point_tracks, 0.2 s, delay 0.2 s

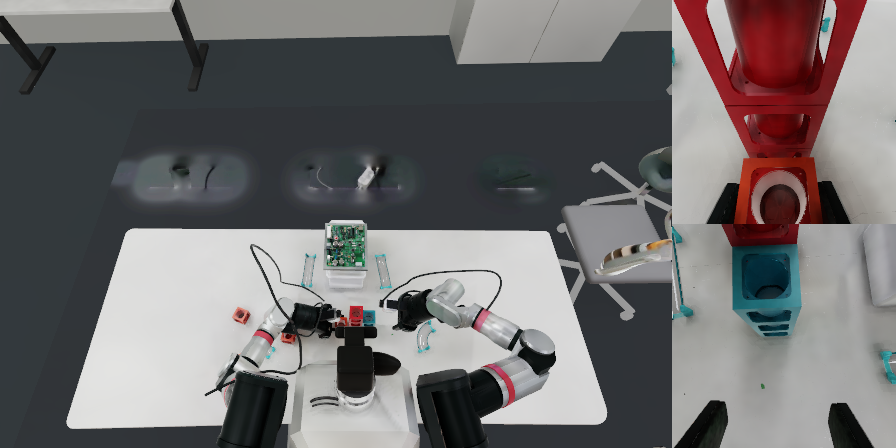R 212 319 1311, -45 41 79, 11 -85 51, 66. L 12 368 1401, 86 29 43, -3 86 -51, 45. Camera 1425, -2 -51 -86
0: (419.6, 308.4, 1.216)
1: (397.4, 329.2, 1.289)
2: (398.0, 304.6, 1.333)
10: (310.3, 318.4, 1.350)
11: (338.9, 333.1, 1.385)
12: (339.4, 315.6, 1.418)

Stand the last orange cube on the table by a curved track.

10: (308.0, 317.1, 1.338)
11: (337.0, 330.2, 1.376)
12: (337.4, 316.1, 1.403)
